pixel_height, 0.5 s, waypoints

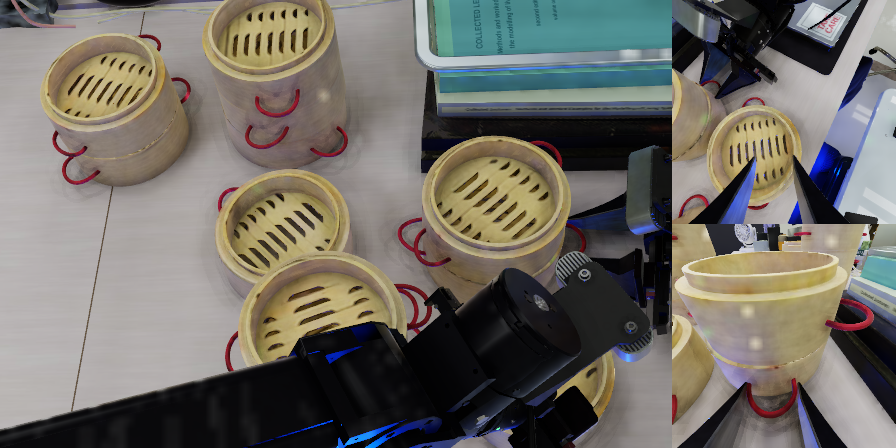R 162 702 380, -94 28 21, 22 2 98, 41. L 107 620 217, 55 78 32, 50 0 -87, 36. Camera 725, -8 86 51, 100 9 0

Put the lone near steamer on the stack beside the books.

R576243024500500500492 L558427089500501500501
